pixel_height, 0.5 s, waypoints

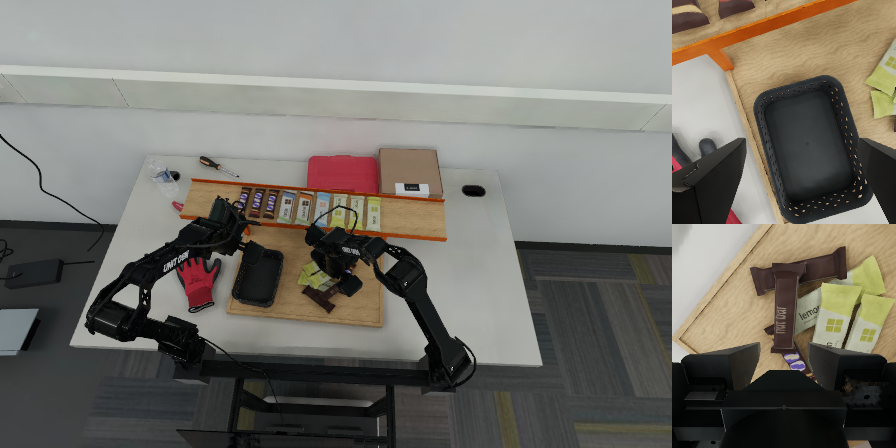R 28 1093 430, 5 100 -6, -65 7 75, 48. L -256 960 482, 18 91 38, 91 0 -42, 64. Camera 1213, 2 86 50, 100 -3 0

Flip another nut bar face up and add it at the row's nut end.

R335288061497505502499 L242246252500500500501
